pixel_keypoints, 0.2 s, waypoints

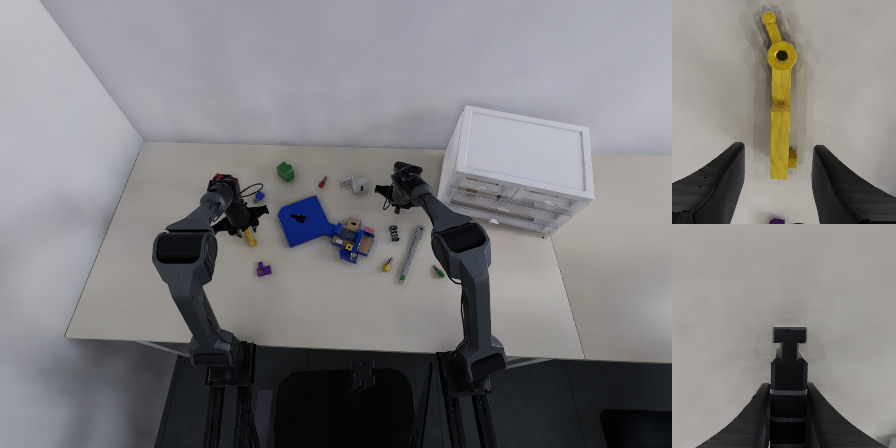R 203 -66 1099, 11 22 97, 93 32 -18, 16. L -271 20 1047, 1 46 89, 90 -38 19, 37. Camera 992, -1 -46 -89

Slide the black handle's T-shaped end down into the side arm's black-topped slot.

R559460460553477463559480466 L401481500419506499403514501
